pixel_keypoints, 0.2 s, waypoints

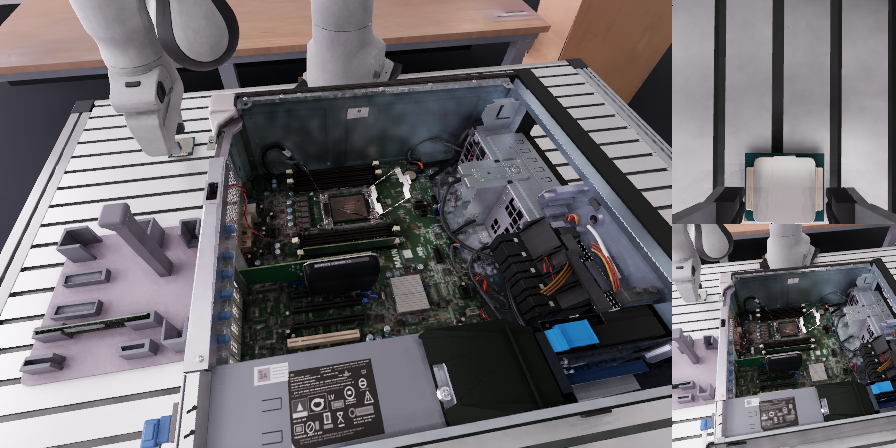R -299 -164 612, 0 58 81, 16 80 -57, 46. Camera 434, 0 -58 -82

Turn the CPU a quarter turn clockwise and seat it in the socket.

R316295525347366518343397525
